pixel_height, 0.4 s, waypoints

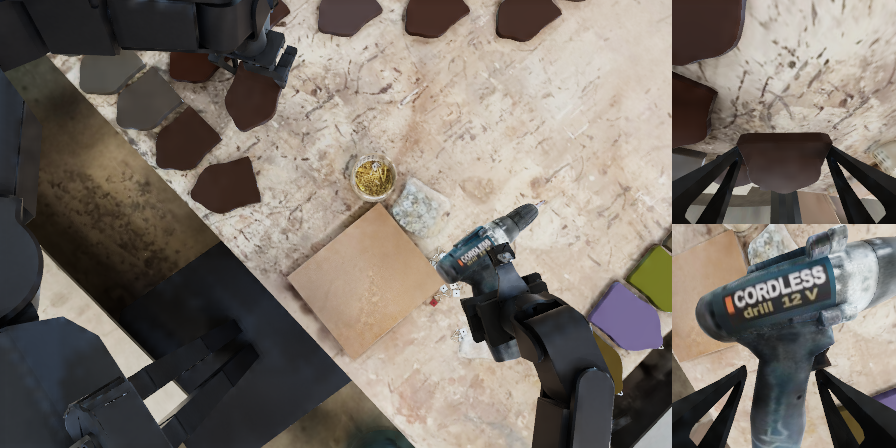R 242 701 -48, -14 97 21, 94 5 35, 76. L -138 758 344, 2 98 -18, 95 -7 -31, 92. Camera 819, 0 100 10, 100 0 0

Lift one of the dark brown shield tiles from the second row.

R549250135502556496459 L304086094492495477485
